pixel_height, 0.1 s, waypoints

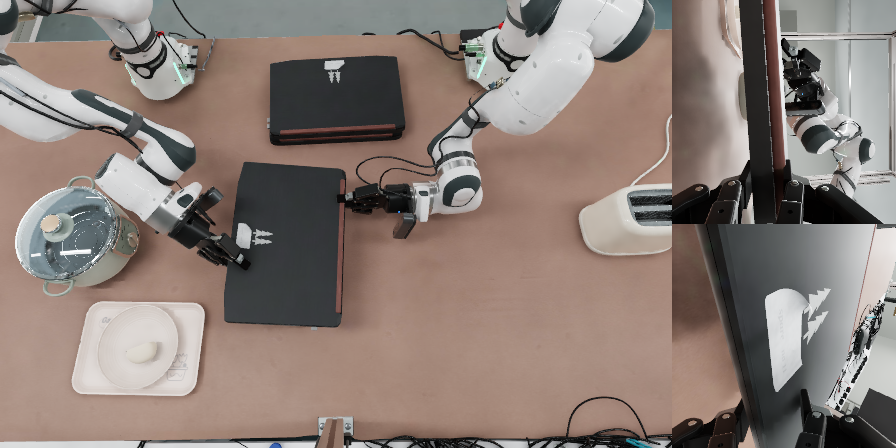R -239 910 224, 69 56 -45, 61 -79 -4, 44. L -4 933 398, -99 -9 -8, 9 -99 5, 29. Camera 1052, -2 94 34, 100 2 0

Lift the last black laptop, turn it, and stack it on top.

R252270188500499499463 L352207146500499498471
